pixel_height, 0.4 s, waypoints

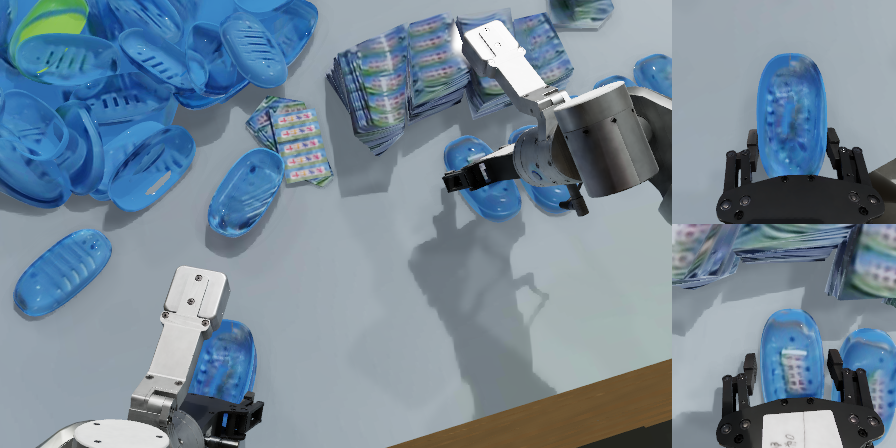R 161 793 476, -23 87 44, 89 0 47, 64. L -115 764 210, 9 86 49, 98 0 -19, 58. Camera 816, 0 89 45, 100 0 0

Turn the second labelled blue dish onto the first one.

R481168018500500500460 L211402046499500500511
